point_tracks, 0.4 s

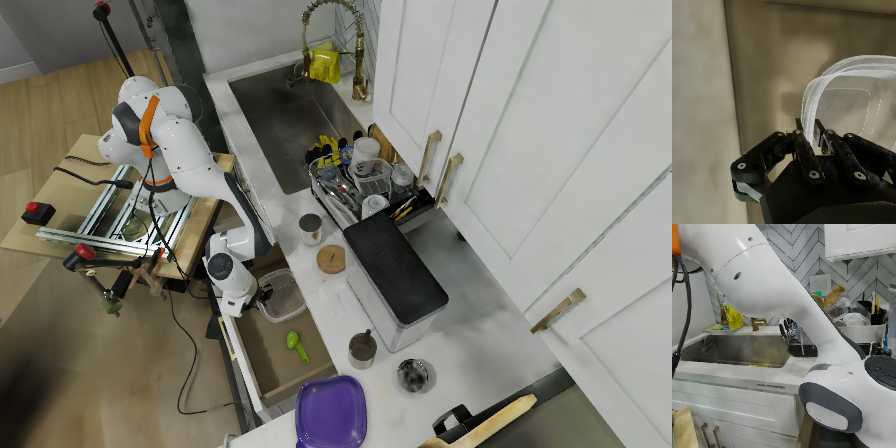R -249 266 1334, 13 46 88, 88 -45 10, 18. Camera 1092, -1 -56 -83
0: (248.9, 293.0, 1.229)
1: (255.5, 307.0, 1.332)
2: (265.8, 301.6, 1.336)

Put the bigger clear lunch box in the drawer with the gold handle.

0: (248.8, 294.0, 1.230)
1: (257.9, 307.2, 1.333)
2: (263.4, 304.2, 1.335)
